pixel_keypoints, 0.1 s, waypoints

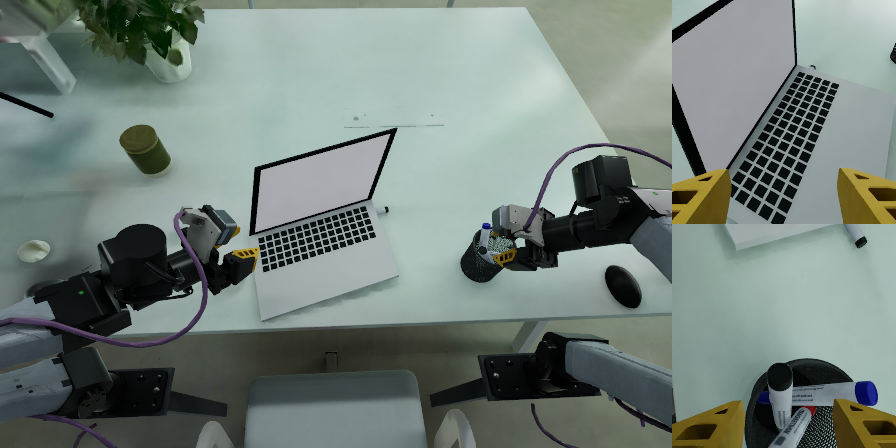R 305 40 649, -57 21 79, 14 -93 35, 40. L -161 31 605, 67 -35 66, 69 63 -37, 50. Camera 720, 1 -51 -86

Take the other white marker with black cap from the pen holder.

R731511502662556501661505502 L338563482417529477390489478
